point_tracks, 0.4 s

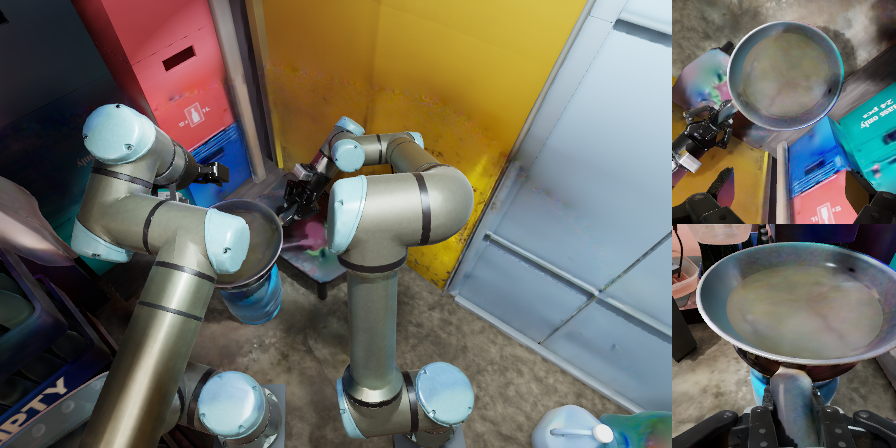R -136 -20 1168, -58 75 33, -61 -66 44, 29. L -277 -84 812, -2 9 100, -100 5 -2, 88. Camera 1366, 0 -56 -83
0: (311.8, 184.5, 1.128)
1: (293.4, 222.8, 1.157)
2: (283.8, 211.5, 1.178)
10: (174.7, 168.5, 0.693)
11: (170.1, 183.2, 0.811)
12: (224.3, 180.9, 0.814)

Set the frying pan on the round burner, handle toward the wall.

0: (312.0, 187.0, 1.134)
1: (290.8, 221.7, 1.169)
2: (287.0, 217.2, 1.178)
